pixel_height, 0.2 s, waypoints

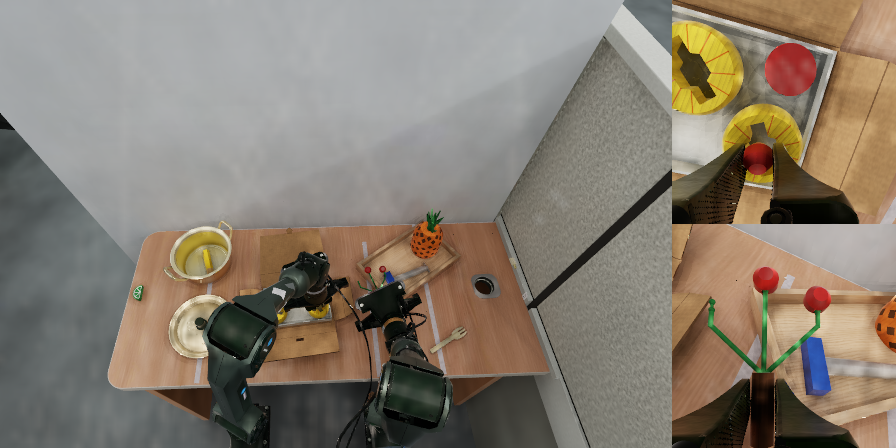R 119 941 405, -12 63 77, 90 -25 34, 14. L -47 957 397, 2 100 5, 92 -4 39, 17. Camera 1001, 0 83 56, 100 0 0

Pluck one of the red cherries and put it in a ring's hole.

R381298060500500500495 L317304043500500500497
